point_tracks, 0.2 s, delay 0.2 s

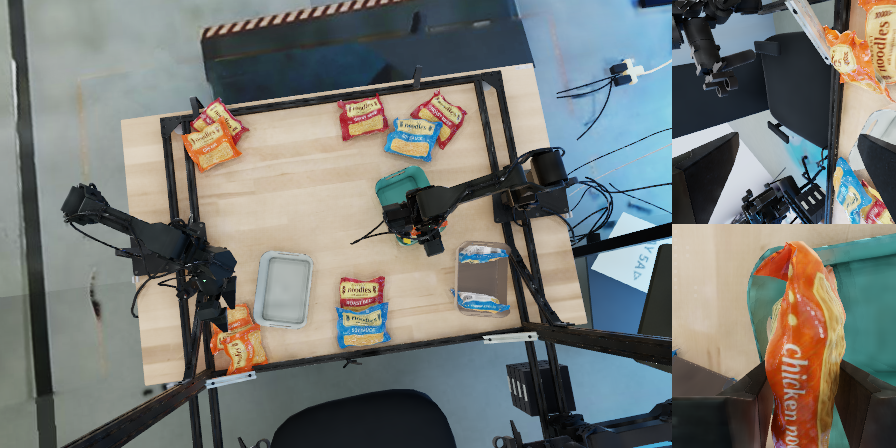R 232 15 1378, 9 30 95, -27 -91 31, 31. L -249 213 1197, 26 85 45, 2 -47 88, 79. Camera 1448, 0 -15 -99
0: (426.7, 215.5, 1.264)
1: (426.3, 238.5, 1.370)
2: (420.2, 221.0, 1.386)
10: (208.9, 274.0, 1.143)
11: (232.4, 303.2, 1.241)
12: (223.8, 330.2, 1.153)

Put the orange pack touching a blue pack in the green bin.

0: (426.6, 214.8, 1.262)
1: (427.3, 240.8, 1.365)
2: (419.1, 217.4, 1.387)
10: (208.9, 274.1, 1.143)
11: (232.5, 303.1, 1.241)
12: (223.8, 330.3, 1.153)
